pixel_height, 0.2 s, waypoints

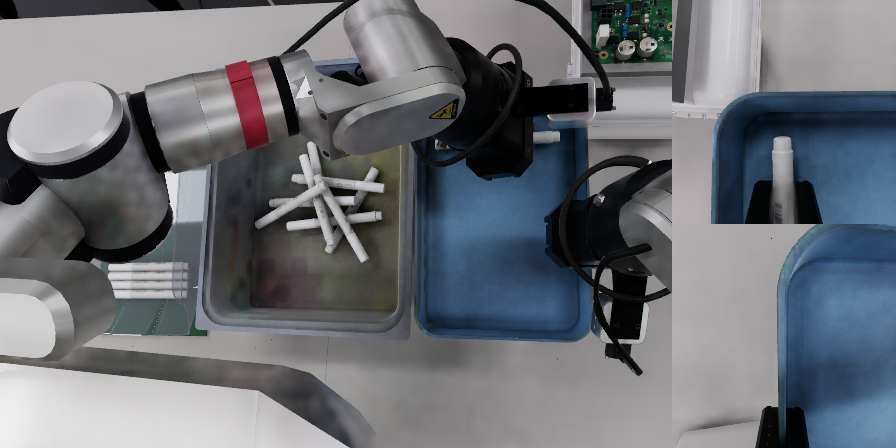R 91 701 80, -23 97 0, -97 -23 2, 2. L 29 699 199, 42 91 -3, -2 -2 -100, 12. Camera 856, -26 96 15, 97 26 0

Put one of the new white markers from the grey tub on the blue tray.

R585240154500500500498 L517135152502501502494
